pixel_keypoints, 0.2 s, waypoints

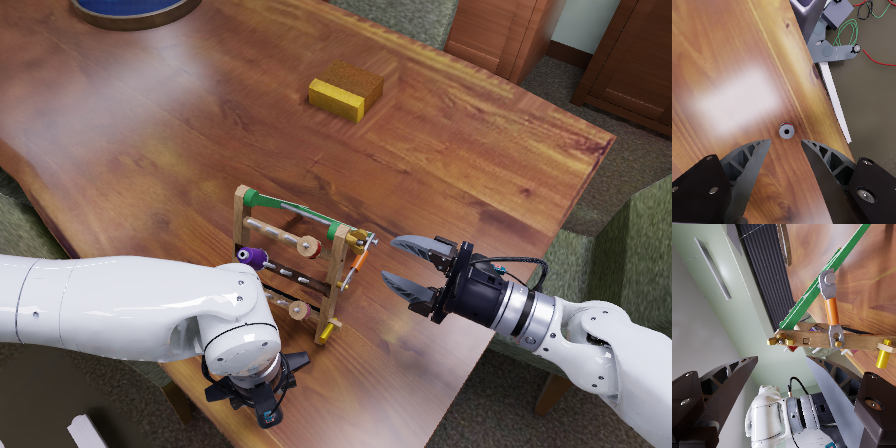R 83 53 678, -89 -38 26, -14 76 63, 57. L -109 269 736, 0 59 81, -93 29 -22, 35. Camera 804, 0 -59 -81

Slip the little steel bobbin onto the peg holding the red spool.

R636606500563523498550584502 L424729544419774539449756537
